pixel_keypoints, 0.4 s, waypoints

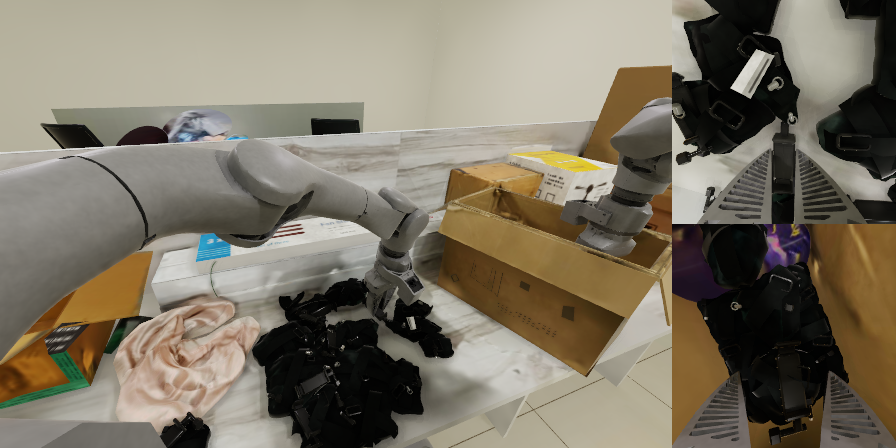R 578 157 662, 0 86 52, 98 -11 19, 107. L 117 240 771, -7 76 65, -83 32 -46, 26. Base. Camera 586, 0 -89 -46

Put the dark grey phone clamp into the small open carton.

R759536500712602499756590501 L550578481539621490545616475 B500500500
